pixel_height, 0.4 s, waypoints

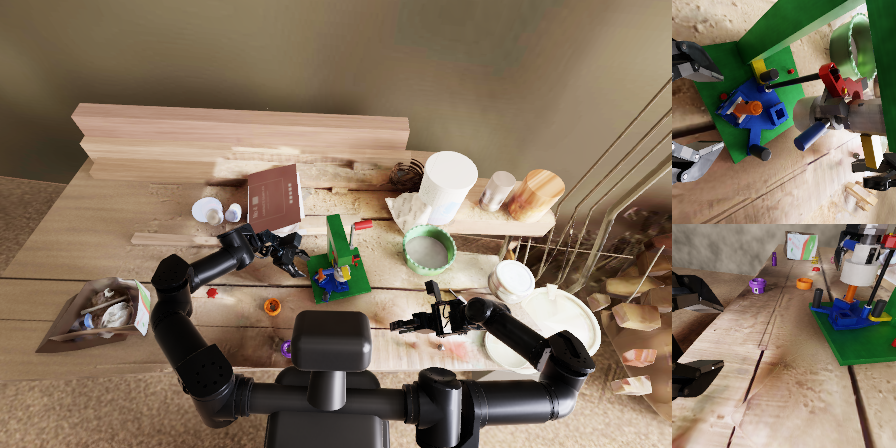R 227 1175 376, -78 63 2, 63 77 10, 51. L -92 1175 599, 69 72 -13, -18 0 -98, 63. Camera 1276, 2 83 56, 100 -2 0

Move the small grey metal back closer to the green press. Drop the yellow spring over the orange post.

R416333097527465475501 L273274098500449500501
